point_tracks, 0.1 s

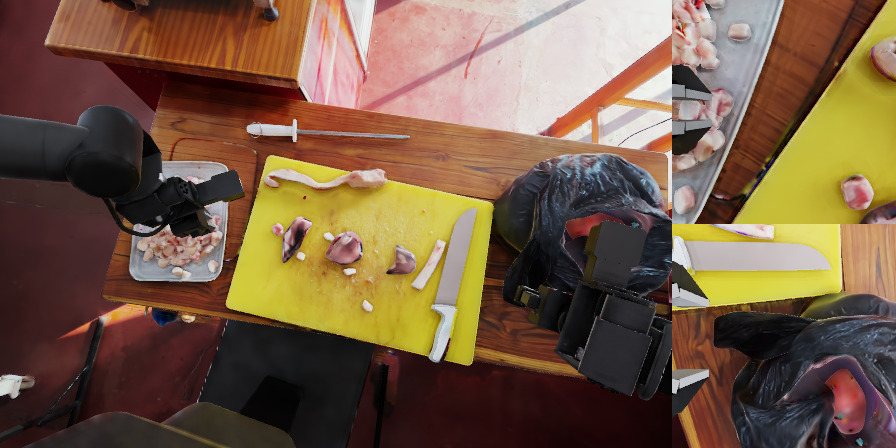R 345 128 535, 25 4 97, 92 29 -25, 54. L -288 -3 709, -1 19 98, 37 91 -17, 17. Camera 734, 0 -19 -98
0: (577.2, 318.2, 0.418)
1: (519.4, 293.0, 0.544)
2: (567.2, 308.6, 0.525)
10: (180.3, 210.3, 0.591)
11: (208.4, 230.6, 0.706)
12: (203.4, 215.2, 0.712)

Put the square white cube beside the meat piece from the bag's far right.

0: (577.2, 318.3, 0.418)
1: (519.1, 293.0, 0.544)
2: (567.4, 308.7, 0.525)
10: (176.9, 207.1, 0.577)
11: (206.0, 227.7, 0.691)
12: (201.2, 212.9, 0.697)
